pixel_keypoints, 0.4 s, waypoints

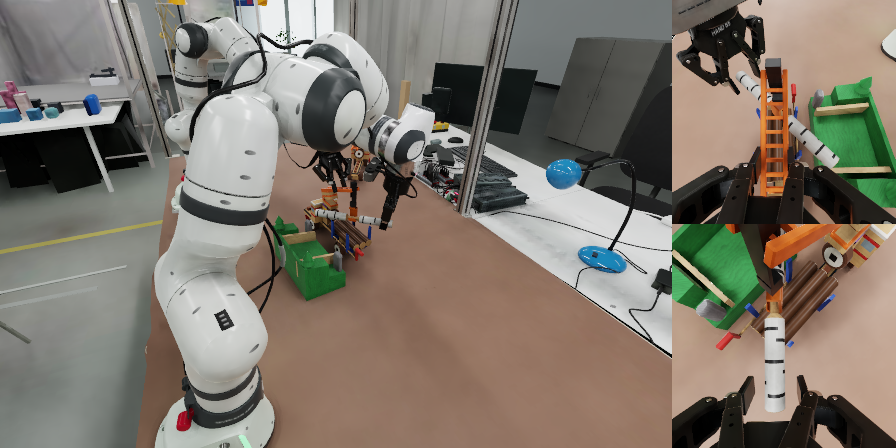R 152 -8 1027, -17 80 57, 30 -51 81, 54. L 12 -118 1088, 28 96 0, -88 26 -39, 31. Camera 716, 0 -85 -53

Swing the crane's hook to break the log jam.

R558446501547501511550490491 L493393501501447506506445495
